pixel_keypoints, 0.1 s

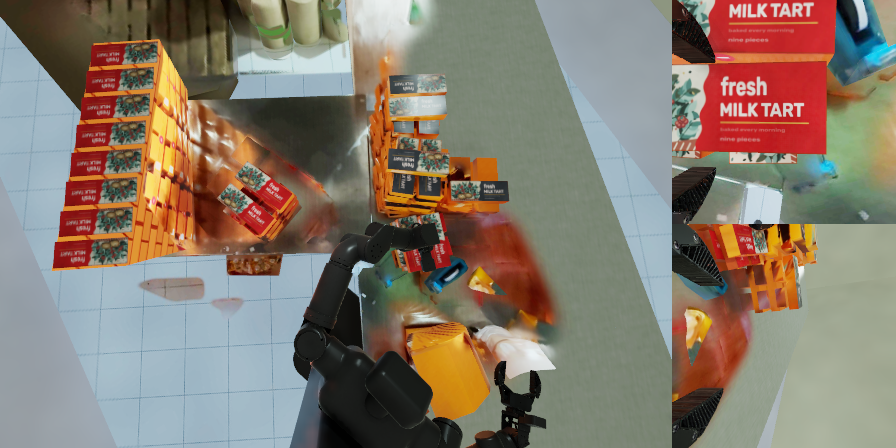R 676 513 1196, 28 -88 39, 95 30 -1, 105. L 335 89 1445, 1 16 99, -97 23 -3, 105. Camera 1615, 0 -16 -99

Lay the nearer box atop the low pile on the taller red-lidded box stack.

L579526503560535503586526503
